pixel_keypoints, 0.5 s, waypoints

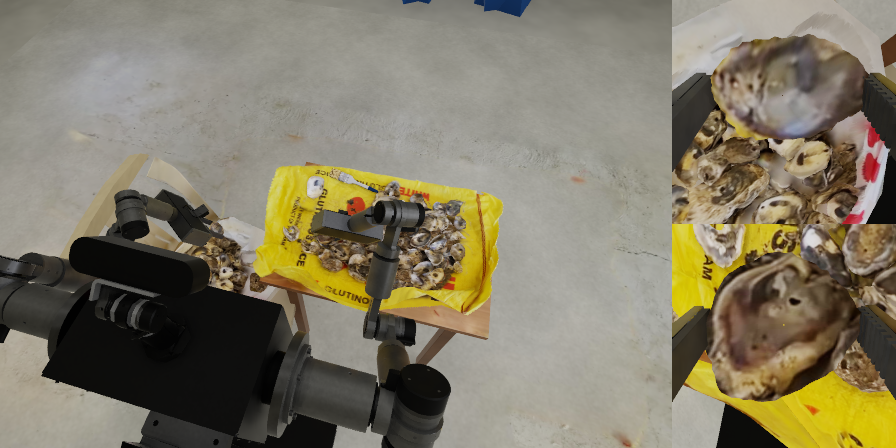R -26 35 1073, -40 19 90, 91 21 36, 56. L -355 16 1126, 33 23 92, 65 65 -40, 55. Camera 1069, 0 -52 -85

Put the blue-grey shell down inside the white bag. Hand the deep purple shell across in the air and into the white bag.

R486485552453496529463500524 L334516587364533587358523571
